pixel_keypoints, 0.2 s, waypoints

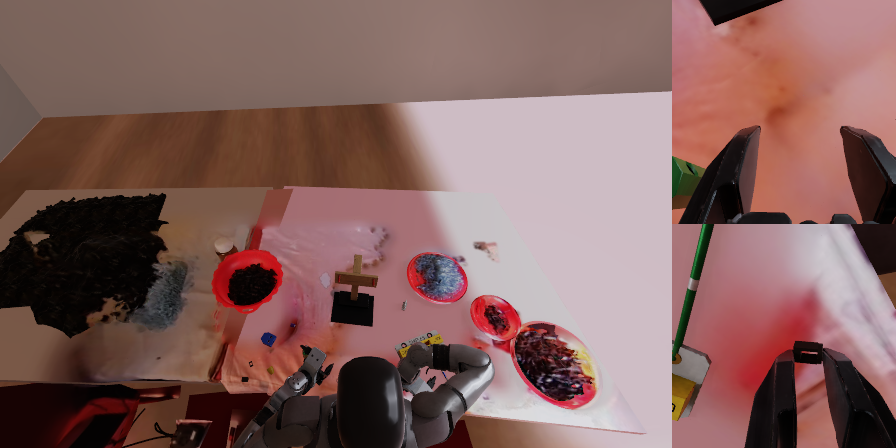R 192 495 960, -1 64 77, -66 58 -48, 15. L -34 438 1004, 52 -8 85, 77 47 -42, 45. Camera 1077, 1 -65 -76

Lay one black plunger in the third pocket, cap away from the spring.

R572702503565725487561732493 L467731500498715498481692502
